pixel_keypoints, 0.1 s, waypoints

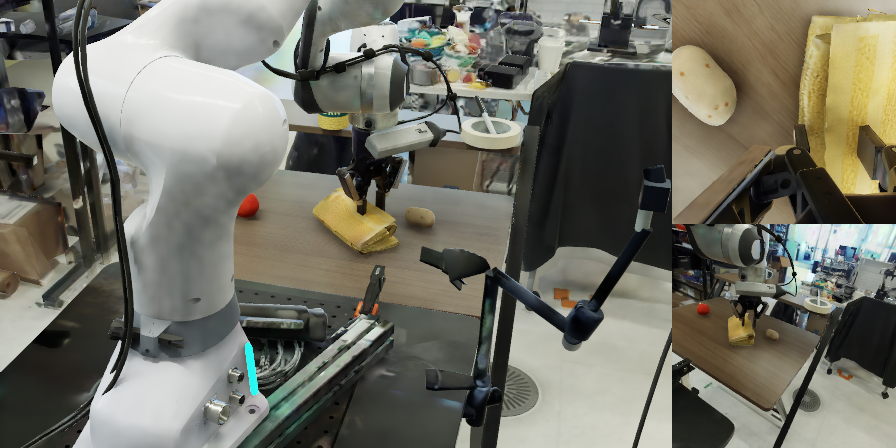R 66 -31 1489, 0 88 47, -84 25 -47, 38. Camera 732, 0 -88 -48

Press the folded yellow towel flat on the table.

R535336476551421480517436474
